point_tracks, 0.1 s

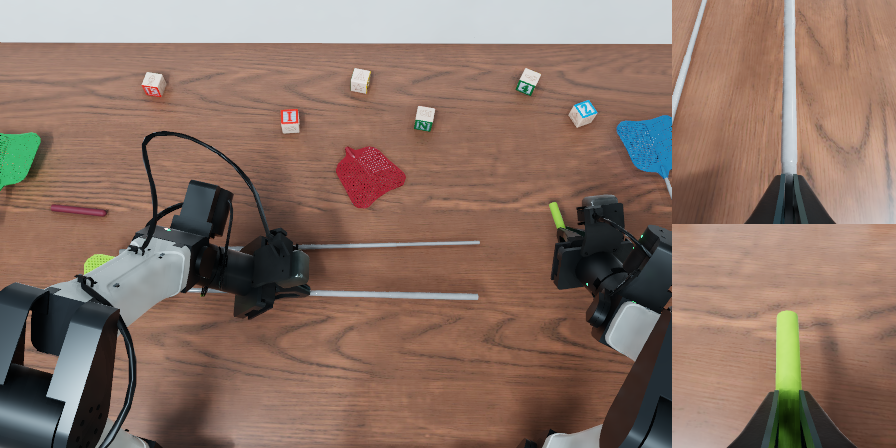R 349 17 890, -12 -49 86, 99 -12 7, 12. L -50 96 847, 80 28 52, -1 88 -47, 7. Camera 893, -2 -41 -91
0: (607.3, 280.1, 0.787)
1: (555.9, 236.2, 0.889)
2: (576.0, 233.7, 0.891)
10: (226.1, 270.2, 0.784)
11: (300.7, 299.0, 0.841)
12: (301.3, 281.9, 0.853)

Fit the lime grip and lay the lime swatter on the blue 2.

0: (606.1, 275.2, 0.778)
1: (546.9, 232.0, 0.876)
2: (563.2, 226.7, 0.879)
10: (201.4, 262.3, 0.779)
11: (280.3, 287.8, 0.834)
12: (281.5, 273.0, 0.842)
